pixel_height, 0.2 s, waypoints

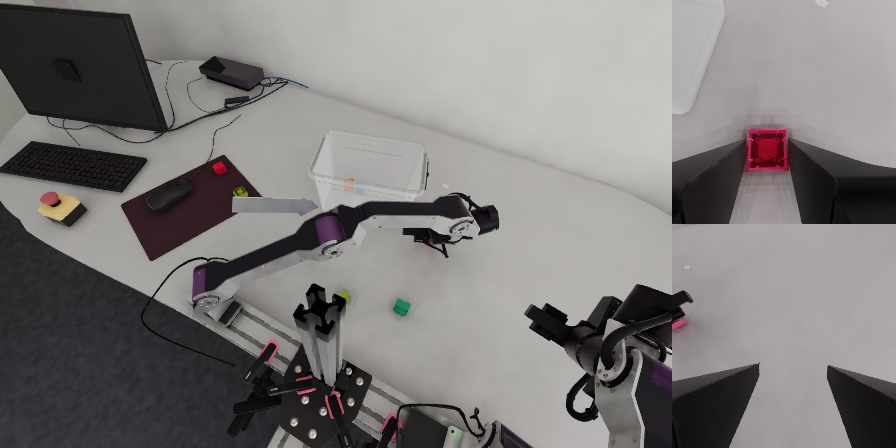R 390 527 143, 37 82 43, 77 -1 -64, 59. L 251 694 452, 6 86 51, 100 -1 -9, 31. Camera 716, 0 82 58, 100 0 0

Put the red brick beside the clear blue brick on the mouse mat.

R568334190500500500501 L429236021499500500469
